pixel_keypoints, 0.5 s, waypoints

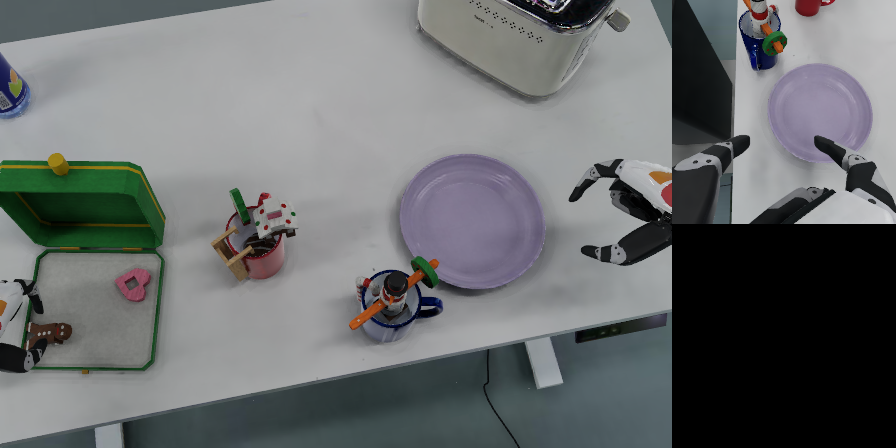R 281 -3 825, -67 32 66, -13 -94 33, 55, tips -7 93 205, -9 170 212, -16 119 145, -37 124 145, -55 128 144. L -377 130 909, 27 34 90, -6 -93 37, 37, tips -16 115 185, -12 180 186, 1 134 131, 21 141 129, 39 150 128. Camera 948, 0 -37 -93

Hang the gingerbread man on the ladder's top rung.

R847439500752545499737448501t500501500i500499500m500500500 L147629523212625521209697520t500501500i500499500
